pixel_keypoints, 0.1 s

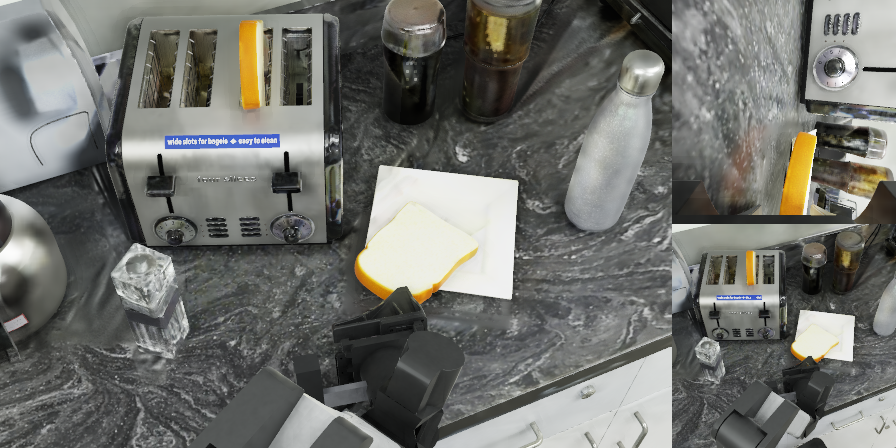R 79 98 1024, -19 -53 83, -8 -83 -55, 42. Camera 905, -1 -61 -79

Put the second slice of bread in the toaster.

R596714507571644508570577506
